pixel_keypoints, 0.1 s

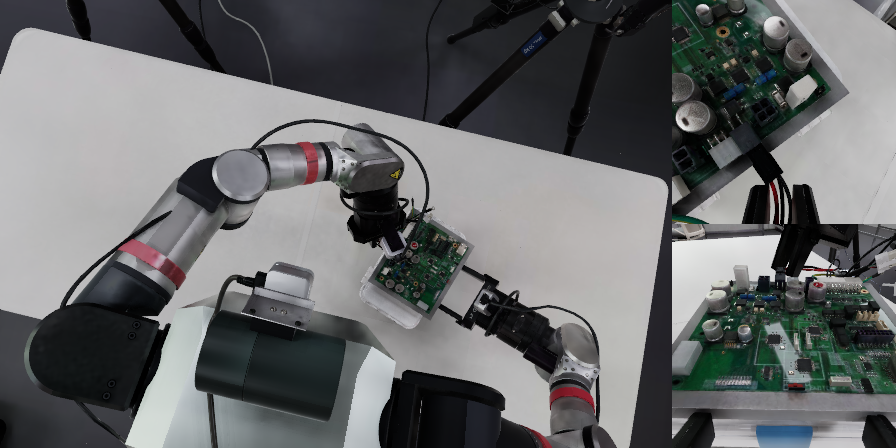R 265 144 953, -78 -46 43, 54 -84 8, 87. L 90 32 942, 11 64 76, -92 36 -17, 12. Camera 1102, 0 -11 -99

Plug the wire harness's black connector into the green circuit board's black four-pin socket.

R669642500606627500631566500 L540467501537525502546520500
